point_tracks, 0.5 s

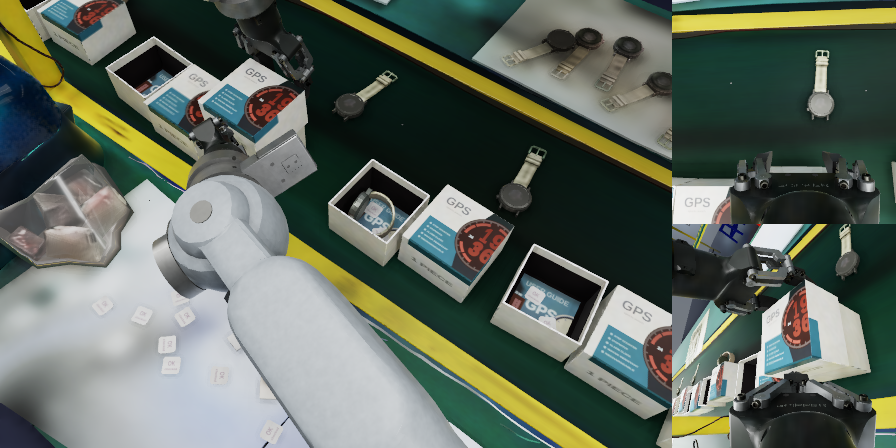R -143 -120 719, -18 -43 88, 48 75 46, 0. L -65 -198 780, 19 32 93, 78 53 -34, 61. Camera 646, 0 -52 -86
0: (225.6, 161.9, 0.613)
1: (220.5, 124.7, 0.715)
2: (229.4, 137.5, 0.724)
10: (263.2, 27.0, 0.669)
11: (311.6, 96.0, 0.766)
12: (268.1, 70.0, 0.794)

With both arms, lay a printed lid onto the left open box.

0: (237.7, 159.4, 0.617)
1: (231.2, 120.4, 0.717)
2: (239.5, 133.4, 0.727)
10: (264.1, 39.7, 0.678)
11: (308.0, 109.3, 0.776)
12: (264.8, 82.1, 0.802)
